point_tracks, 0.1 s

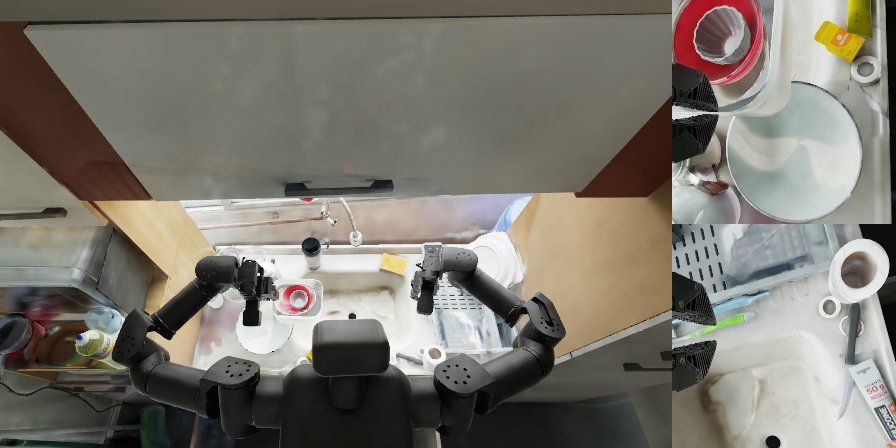R 307 273 1272, 8 56 82, -97 -15 19, 16. L -223 258 1216, 10 43 90, -100 4 9, 3. Camera 1509, -1 -54 -84
0: (424.8, 285.3, 1.173)
1: (425.4, 300.0, 1.268)
2: (415.4, 298.1, 1.275)
10: (262.0, 289.1, 1.108)
11: (268.7, 298.1, 1.217)
12: (275.1, 298.0, 1.215)

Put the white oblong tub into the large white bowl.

0: (424.9, 285.3, 1.173)
1: (425.6, 300.0, 1.268)
2: (415.3, 298.1, 1.275)
10: (250.9, 293.1, 1.101)
11: (258.5, 301.9, 1.210)
12: (264.2, 301.8, 1.209)
